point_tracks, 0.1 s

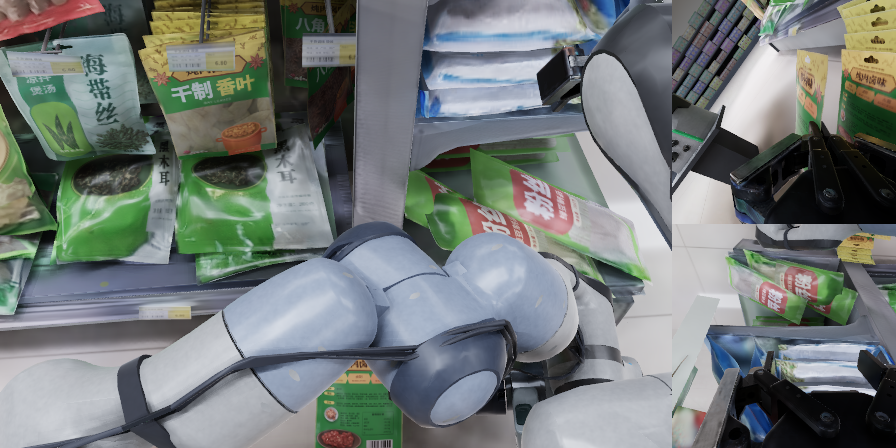R 261 -126 691, -2 19 98, -99 12 -4, 88. L 93 258 1062, -97 9 22, 22 -5 98, 4. Camera 1130, 0 -62 -78
0: (654.2, 45.3, 0.573)
1: (650.3, 91.9, 0.693)
2: (544.8, 104.3, 0.689)
10: (476.2, 389.5, 1.036)
11: (397.8, 390.1, 1.074)
12: (395.7, 394.5, 1.050)

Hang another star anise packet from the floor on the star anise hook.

0: (654.1, 45.2, 0.573)
1: (650.2, 91.9, 0.693)
2: (544.7, 104.3, 0.689)
10: (476.7, 372.3, 0.968)
11: (396.3, 390.0, 1.006)
12: (395.2, 396.6, 0.987)
